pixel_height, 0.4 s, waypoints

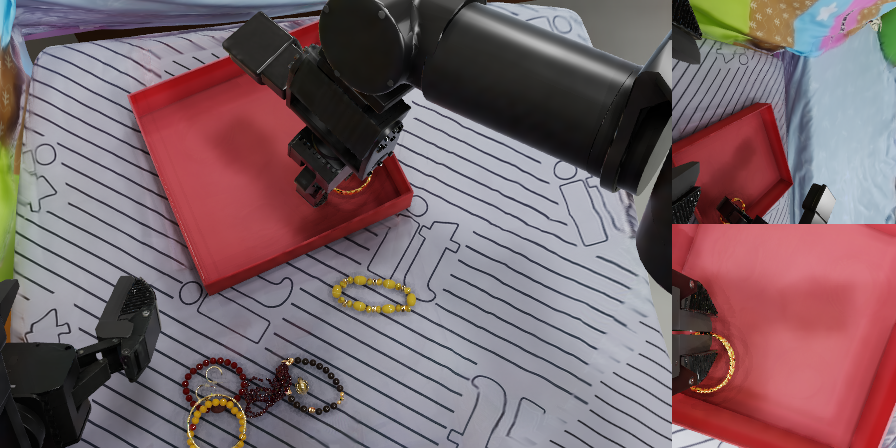R -8 833 331, -8 99 11, 70 -2 71, 3. L -214 635 171, -1 61 79, 100 -2 3, 82. Camera 869, 0 95 32, 100 0 0

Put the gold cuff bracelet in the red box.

R327186027499500500516
